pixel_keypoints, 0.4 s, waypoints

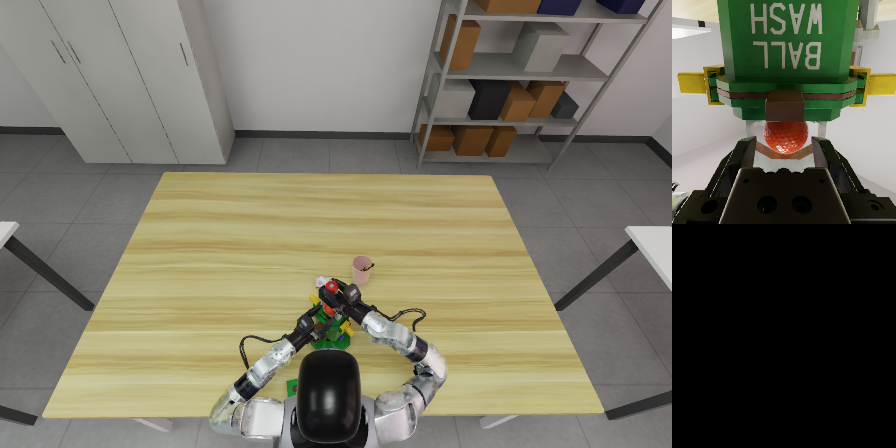R -17 167 878, -71 -54 45, -70 52 -48, 33. L -30 263 952, 70 -53 48, -71 -54 45, 48. Camera 1116, 3 -65 -76

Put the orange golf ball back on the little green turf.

R527636500497589491491595509 L464669509487618506501637511
